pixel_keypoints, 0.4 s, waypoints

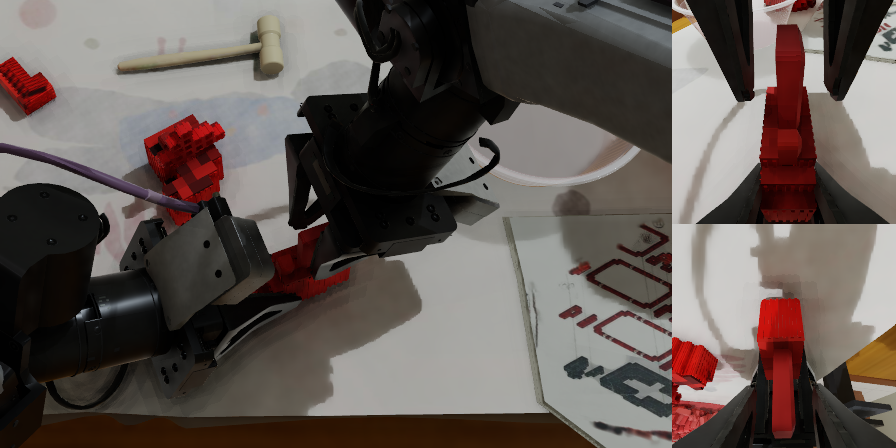R -13 11 687, -44 53 72, 39 84 -38, 32. L -43 42 730, 83 -15 53, 38 85 -36, 24. Camera 699, 4 -43 -90

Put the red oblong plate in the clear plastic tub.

R573355496466471495495565499 L274637499445602504434564493
